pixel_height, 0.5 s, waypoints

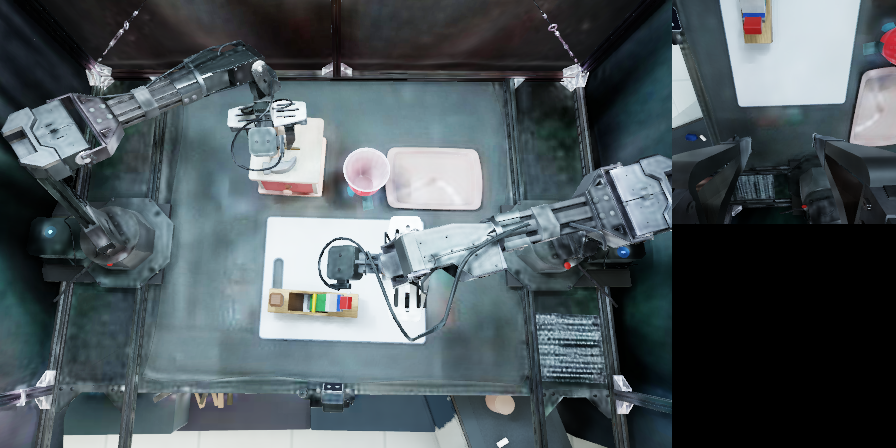R 116 710 80, 13 99 0, 6 0 100, 51. L -130 848 366, 5 94 -33, 100 -2 9, 36. Camera 974, -1 97 23, 100 1 0

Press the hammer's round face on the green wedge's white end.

R418272268500501500501 L276147123498500502501
